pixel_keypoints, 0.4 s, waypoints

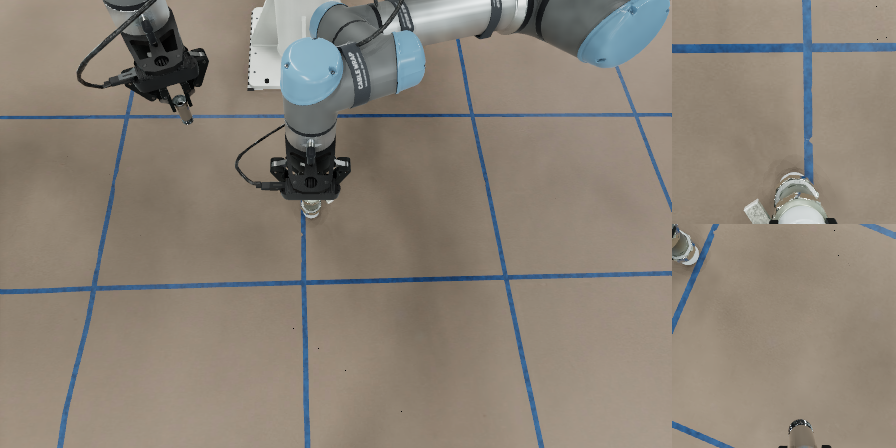R -274 -215 757, -5 41 91, -91 36 -21, 26. L -47 -65 807, -5 41 91, -100 1 -6, 34. Camera 812, 5 -41 -91

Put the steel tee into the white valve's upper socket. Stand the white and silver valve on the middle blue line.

R326239496354316493342321500 L474397508470449509480449506
